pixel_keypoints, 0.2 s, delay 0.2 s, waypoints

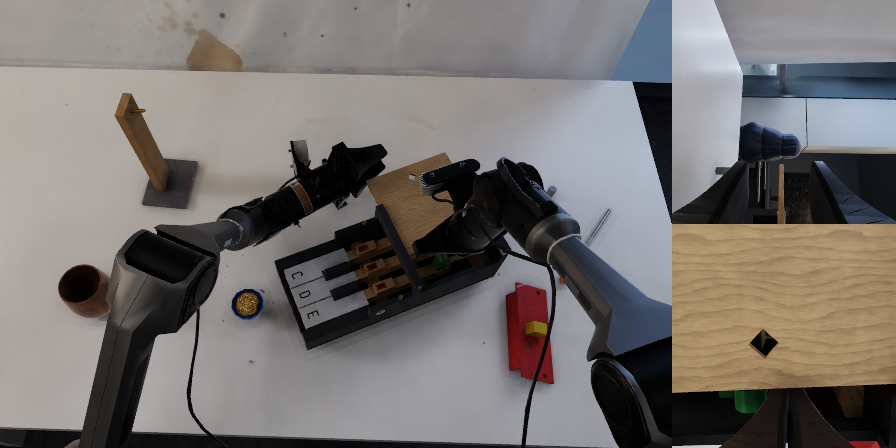R 183 31 834, -5 31 95, 94 -30 14, 0. L 66 -107 907, 86 -46 24, 0 -46 -89, 33. Camera 875, 0 -46 -89

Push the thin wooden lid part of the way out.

R640483505611524505623519504 L477452499541391502539415497
